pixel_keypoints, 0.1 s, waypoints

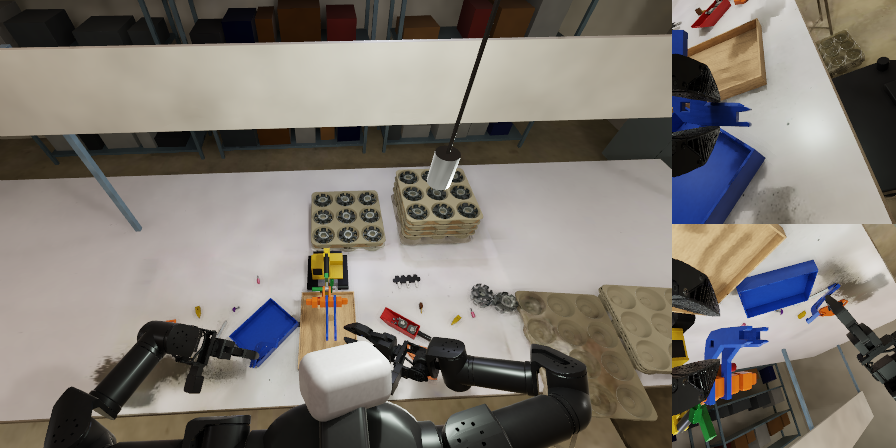R 34 357 1063, -87 -20 46, -2 -90 -43, 44. L -281 448 1109, 57 44 69, -80 11 59, 24. Camera 1258, 0 -64 -77

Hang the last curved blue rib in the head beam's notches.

R544683499511676502510650498 L407654479441657458443657467
